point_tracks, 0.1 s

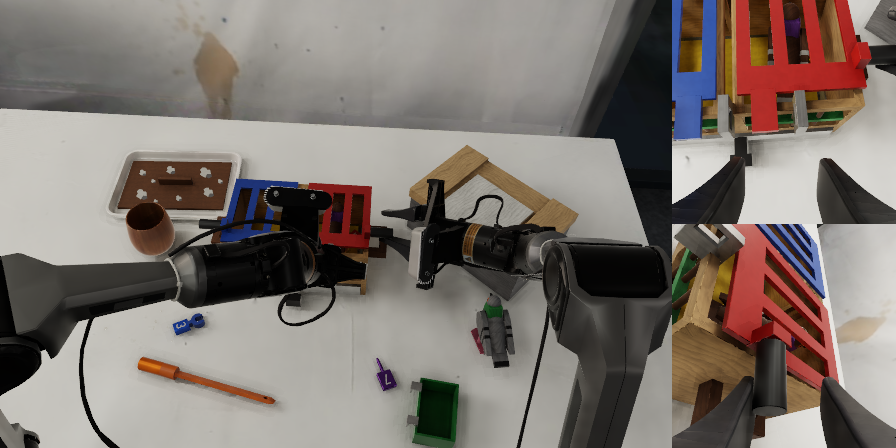R 85 4 901, -80 -17 58, 7 -98 -20, 35. L -34 52 802, 12 6 99, 98 12 -13, 39. Camera 821, 0 -64 -77
0: (461.2, 241.2, 0.831)
1: (388.8, 243.6, 0.906)
2: (391.8, 209.3, 0.895)
10: (294.6, 262.1, 0.683)
11: (332.3, 264.5, 0.798)
12: (290.9, 258.9, 0.806)

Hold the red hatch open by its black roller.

0: (456.1, 247.2, 0.835)
1: (383.3, 251.9, 0.907)
2: (385.7, 216.9, 0.898)
10: (290.2, 263.5, 0.684)
11: (326.6, 267.2, 0.800)
12: (285.2, 261.4, 0.806)
